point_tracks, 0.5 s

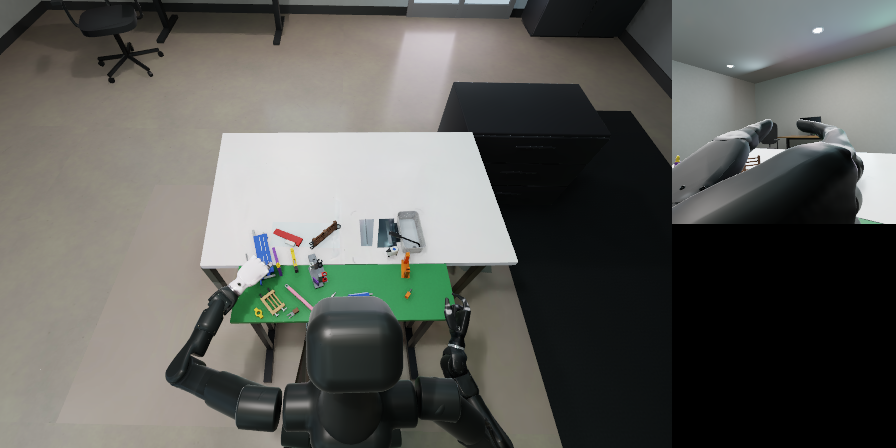R 385 246 1132, -47 -88 2, 83 -44 35, 23, tips 2 91 166, 2 134 185, -10 96 122, -27 101 119, -48 106 117. L -265 163 1275, 17 -11 98, 70 -68 -20, 25, tips -4 102 164, -3 147 172, 7 110 114, 24 113 115, 42 111 114. Camera 1249, 1 -56 -83
0: (467.3, 328.3, 1.129)
1: (445.6, 300.1, 1.125)
2: (454.7, 293.5, 1.140)
3: (0.002, 0.091, 0.166)
4: (0.002, 0.134, 0.185)
5: (-0.010, 0.096, 0.122)
6: (-0.027, 0.101, 0.119)
7: (-0.048, 0.106, 0.117)
10: (253.3, 275.0, 1.157)
11: (270.3, 262.9, 1.270)
12: (262.4, 270.7, 1.279)
13: (-0.004, 0.102, 0.164)
14: (-0.003, 0.147, 0.172)
15: (0.007, 0.110, 0.114)
16: (0.024, 0.113, 0.115)
17: (0.042, 0.111, 0.114)

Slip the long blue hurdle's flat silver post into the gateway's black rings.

0: (467.7, 330.3, 1.132)
1: (446.2, 301.9, 1.127)
2: (456.4, 294.9, 1.143)
3: (0.002, 0.092, 0.166)
4: (0.002, 0.133, 0.185)
10: (271.3, 264.1, 1.187)
11: (278.1, 254.7, 1.307)
12: (267.7, 259.1, 1.303)
13: (-0.005, 0.101, 0.164)
14: (-0.003, 0.148, 0.172)
